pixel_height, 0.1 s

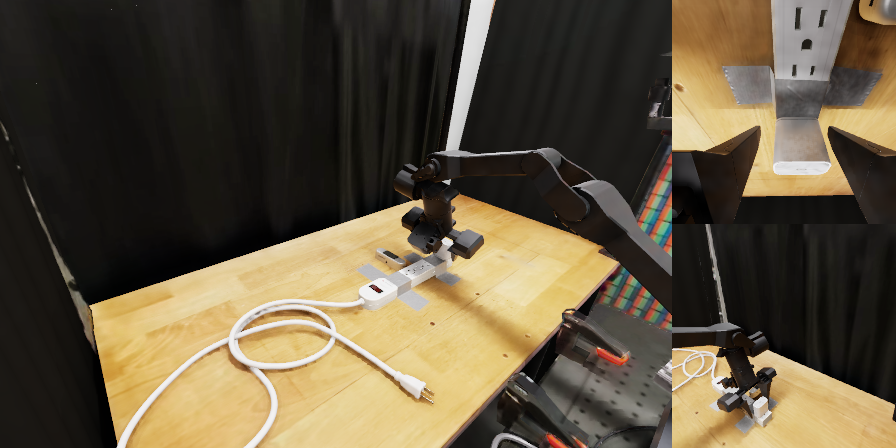R 272 411 704, 31 91 28, -63 -2 78, 64. Camera 460, 2 44 90, 100 -3 0

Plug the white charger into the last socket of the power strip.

R442247061501500500502
